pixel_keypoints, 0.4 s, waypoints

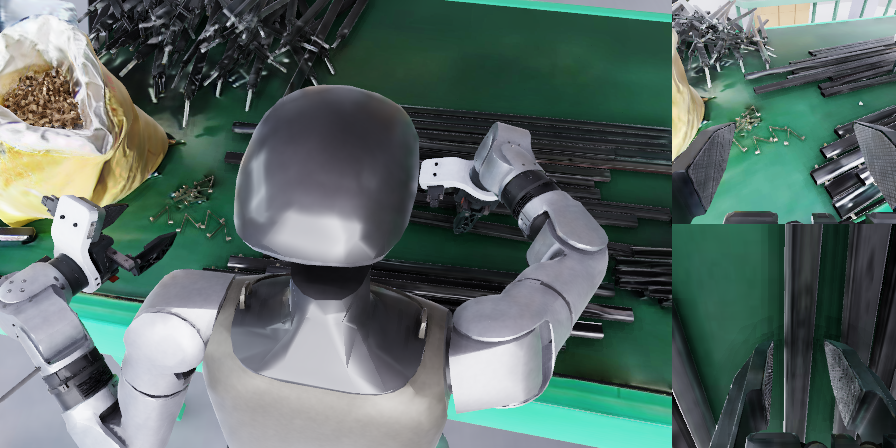R 194 -7 864, -16 53 83, 21 -81 55, 34. L -246 -4 708, 52 -51 68, 84 43 -33, 82. Camera 715, -1 -59 -81

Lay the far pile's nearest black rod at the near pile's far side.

R652429502621517503624479500
